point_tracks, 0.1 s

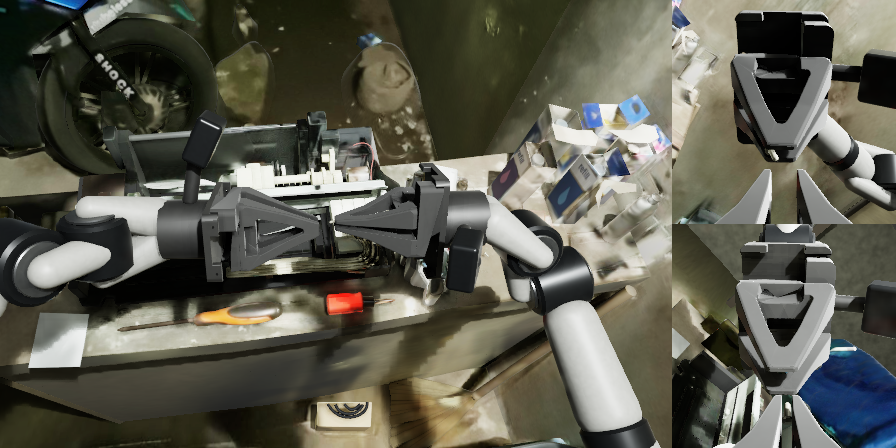R 10 -1 493, -100 3 -9, 1 -92 -39, 4. L -29 3 489, 100 -2 8, 8 38 -92, 11. Camera 713, 7 -46 -88
0: (465.7, 219.0, 0.503)
1: (346.5, 234.0, 0.497)
2: (346.8, 211.3, 0.488)
10: (180.6, 229.3, 0.479)
11: (307.1, 233.1, 0.475)
12: (306.2, 221.1, 0.503)

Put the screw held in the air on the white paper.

0: (465.3, 218.9, 0.503)
1: (346.1, 232.2, 0.497)
2: (346.4, 213.4, 0.489)
10: (180.4, 229.2, 0.479)
11: (306.9, 233.3, 0.474)
12: (306.0, 220.7, 0.504)
